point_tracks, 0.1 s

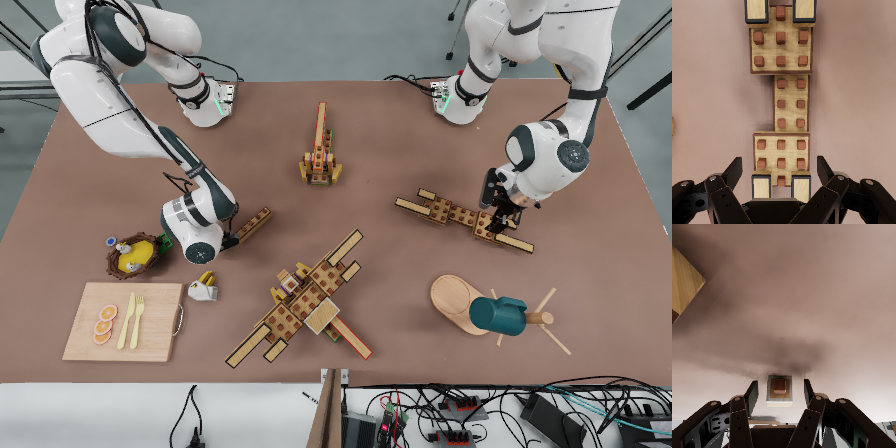R -447 -49 1005, -29 -36 89, -91 40 -13, 60. L 507 -21 900, 3 35 94, 37 -87 32, 89. Camera 939, -2 -34 -94
0: (210.8, 221.9, 0.898)
1: (225.2, 206.3, 1.010)
2: (204.2, 214.9, 0.999)
10: (510.6, 202.1, 0.788)
11: (492.8, 203.5, 0.917)
12: (486.6, 232.3, 0.883)

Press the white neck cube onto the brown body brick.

0: (210.8, 222.6, 0.899)
1: (220.0, 208.8, 1.008)
2: (209.6, 213.0, 1.003)
10: (510.7, 202.1, 0.788)
11: (492.9, 203.5, 0.917)
12: (486.7, 232.3, 0.882)
